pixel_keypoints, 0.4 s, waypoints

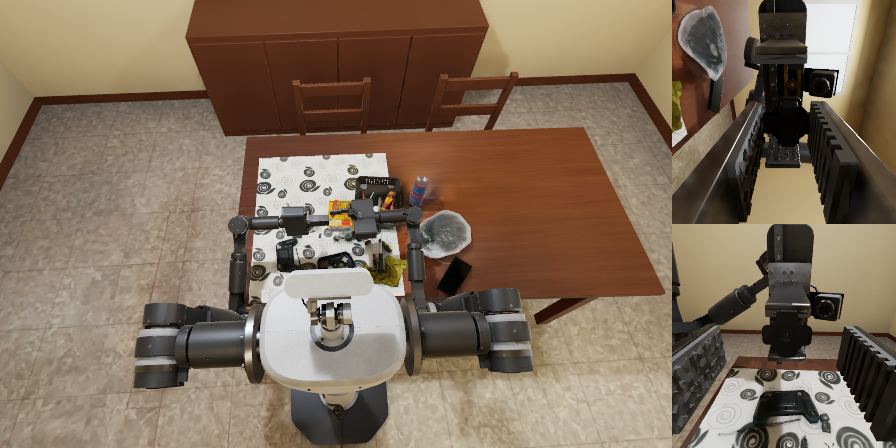R -7 -11 1271, -100 7 -1, -7 -87 49, 61. L -39 -13 1270, 100 -5 0, -2 -49 -87, 23. Camera 1382, -1 -49 -87

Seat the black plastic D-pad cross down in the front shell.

R530491499497505505496485495 L455497500489491505489498496
